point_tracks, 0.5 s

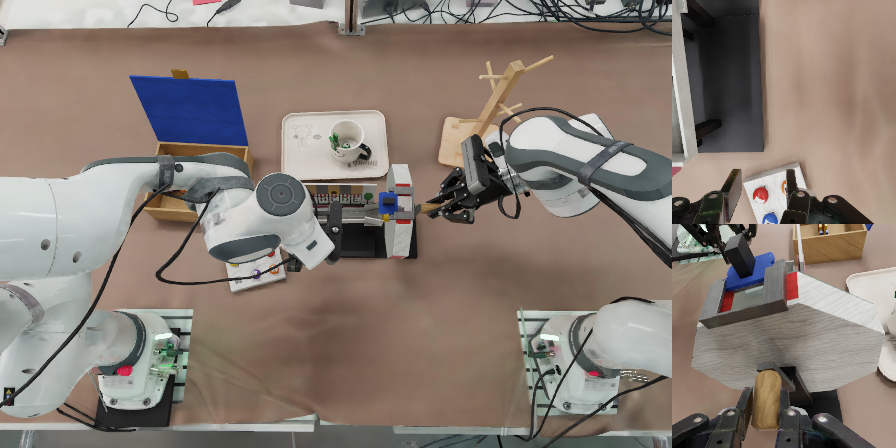R 220 -36 898, -66 35 66, 2 -88 48, 23. L -85 57 915, 0 28 96, -3 96 -28, 38. Camera 1046, -1 -32 -95
0: (482.5, 185.9, 0.818)
1: (435.1, 216.5, 0.887)
2: (433.1, 199.9, 0.908)
10: (293.4, 235.6, 0.800)
11: (297.9, 261.2, 0.907)
12: (299.4, 236.6, 0.923)

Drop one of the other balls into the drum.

0: (483.1, 186.7, 0.815)
1: (434.9, 212.8, 0.889)
2: (434.0, 205.0, 0.899)
10: (268.3, 243.5, 0.831)
11: (276.3, 268.9, 0.936)
12: (278.0, 244.8, 0.954)
